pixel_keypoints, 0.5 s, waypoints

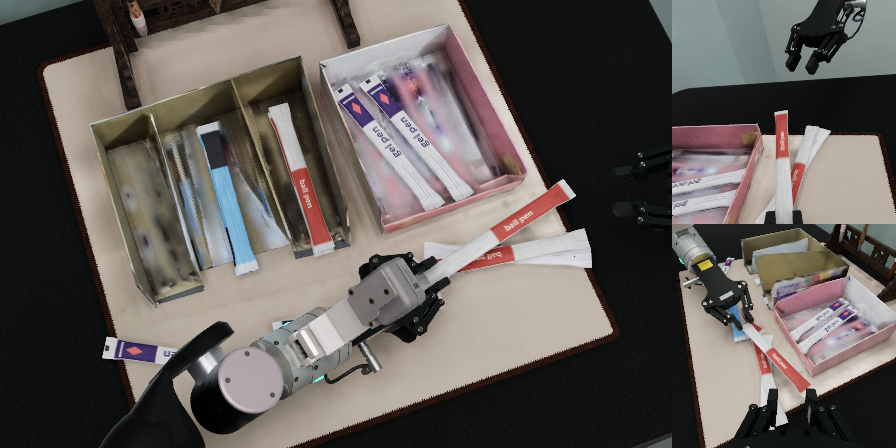R 279 -31 940, -88 7 48, 10 -94 32, 28. L 98 52 986, 73 -36 58, 53 84 -15, 17. Camera 1000, 0 -33 -95

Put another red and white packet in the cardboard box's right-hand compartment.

R891435500787489499787414501 L504692472583580472557550470
